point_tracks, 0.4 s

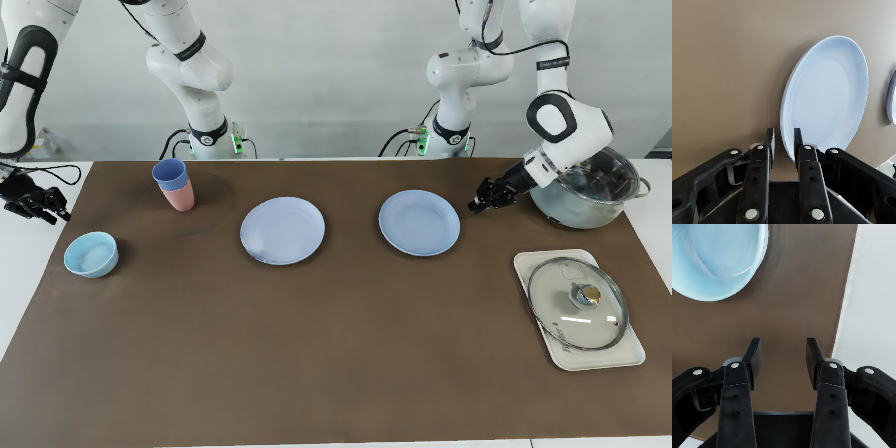R -702 -15 1002, 23 55 80, -97 22 13, 38. L 374 -45 1059, -63 51 59, -77 -30 -57, 21. Camera 899, 2 -59 -81
0: (17.4, 188.6, 0.906)
1: (69.1, 215.5, 0.998)
2: (48.9, 220.5, 1.006)
10: (515.8, 181.5, 0.989)
11: (471.1, 204.5, 1.048)
12: (479.9, 209.5, 1.071)

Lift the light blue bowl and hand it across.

0: (8.7, 202.2, 0.866)
1: (63.4, 228.8, 0.959)
2: (42.4, 233.9, 0.967)
10: (515.7, 181.5, 0.989)
11: (471.0, 204.5, 1.047)
12: (479.9, 209.5, 1.071)
